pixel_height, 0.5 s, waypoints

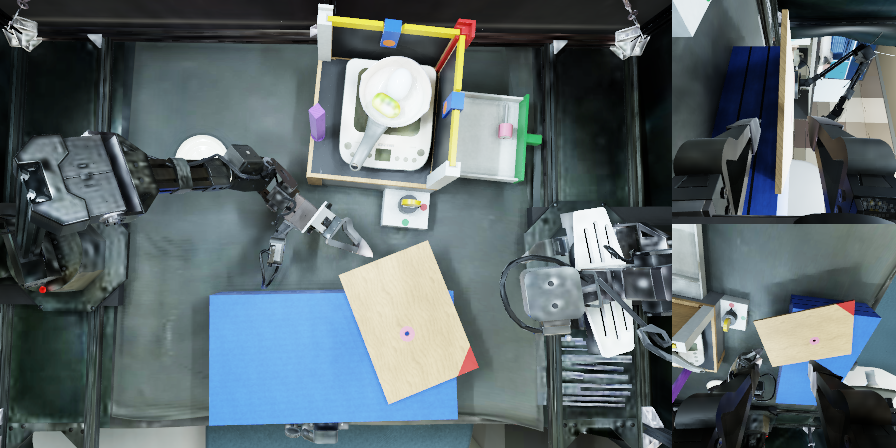R 261 551 -29, -32 95 -6, 14 -1 -99, 45. L 68 757 9, 77 9 -63, 6 -100 -6, 37. Camera 848, 2 100 8, 100 -2 0

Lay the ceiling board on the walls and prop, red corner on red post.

R533281298500500500500 L387271087499500501501
